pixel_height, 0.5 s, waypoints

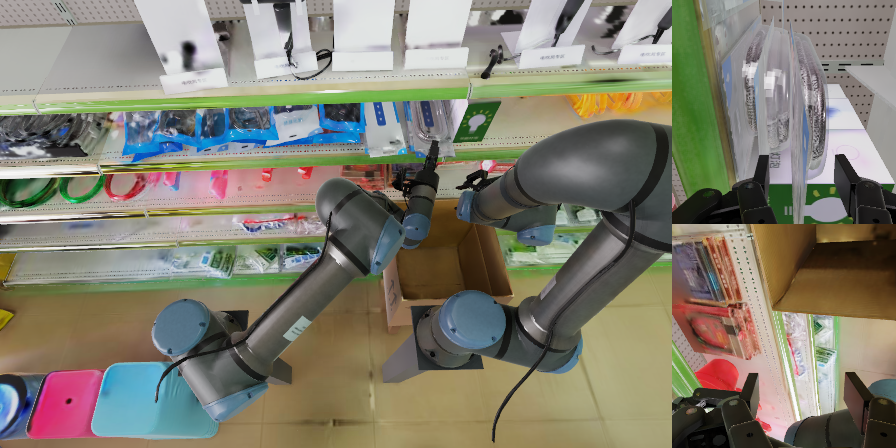R 363 931 572, -46 82 34, -11 32 -94, 60. L 296 894 739, 28 0 96, 0 -100 0, 46. Camera 953, -2 89 46, 100 2 0

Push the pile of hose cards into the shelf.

R458198023502499499501 L431143059500500500499
